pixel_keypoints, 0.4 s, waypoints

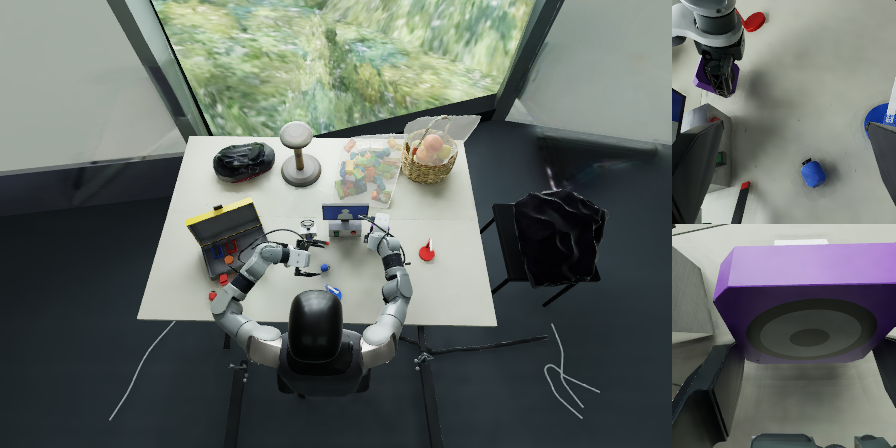R 152 50 1286, 12 -6 99, 98 19 -11, 68. L -51 117 1123, 89 17 43, -16 99 -6, 79. Camera 1193, 0 -47 -88

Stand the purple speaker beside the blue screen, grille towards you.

R542529509535522506548526510 L448548500482580500486530500
